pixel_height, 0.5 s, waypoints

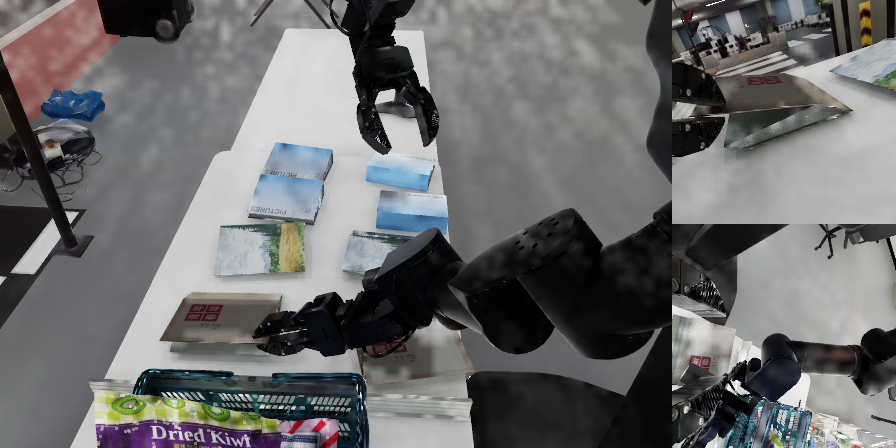R 109 424 720, 27 60 -75, -94 0 -34, 62. L -119 706 574, -86 48 18, 39 84 -36, 11. Camera 764, 0 63 78, 100 0 0

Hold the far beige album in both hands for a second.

R407144341500500500499 L270327091529488499489
